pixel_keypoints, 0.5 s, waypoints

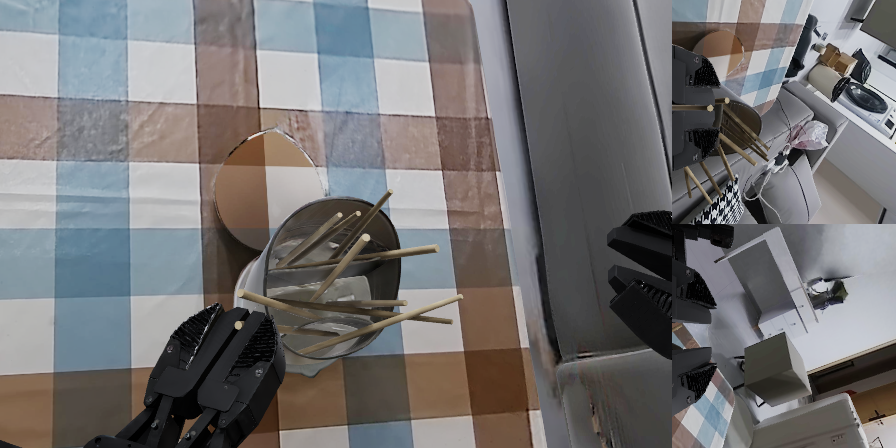R 178 24 464, -91 -39 -9, 23 -69 68, 22. L -66 74 540, 37 -70 62, 91 14 -38, 5. Camera 709, 30 -27 -92

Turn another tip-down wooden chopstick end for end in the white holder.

R892732481789574461775530494 L151882153316598199287587203
